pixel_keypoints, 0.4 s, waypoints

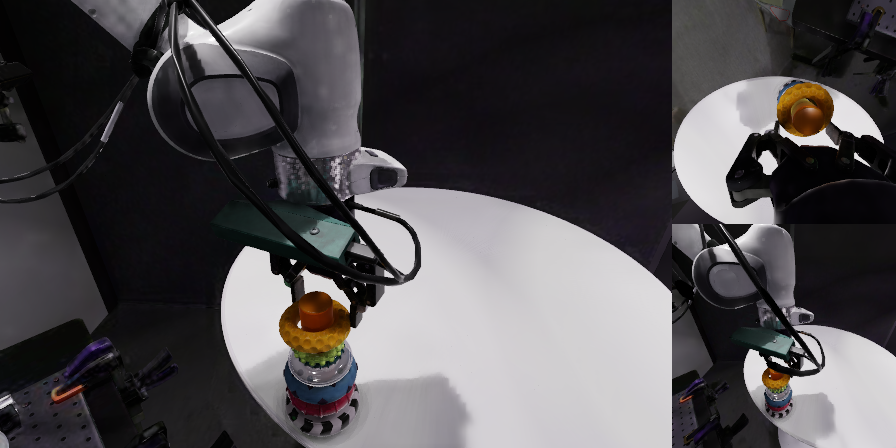R -12 112 467, 3 88 47, -87 -21 44, 81. Camera 481, -2 -87 -49

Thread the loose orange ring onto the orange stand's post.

R491521515515651537474628497
